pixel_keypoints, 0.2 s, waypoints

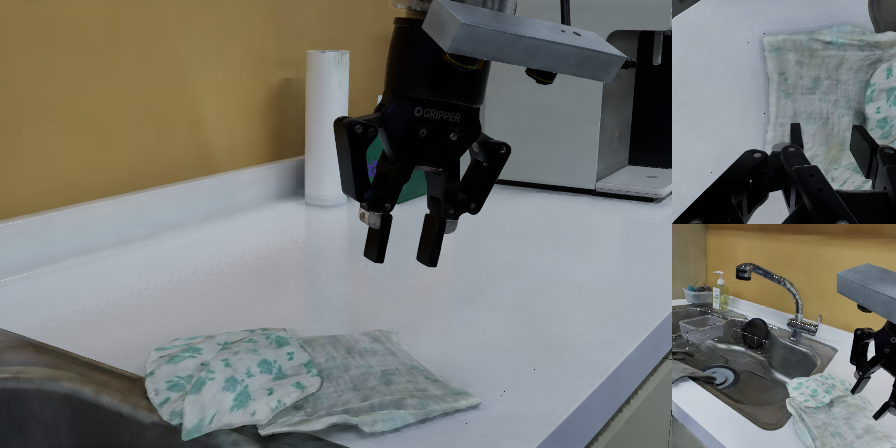R 51 18 654, -17 97 19, -90 -8 -43, 41. Camera 281, 0 -97 -24

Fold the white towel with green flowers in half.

R615336517620572517546564517
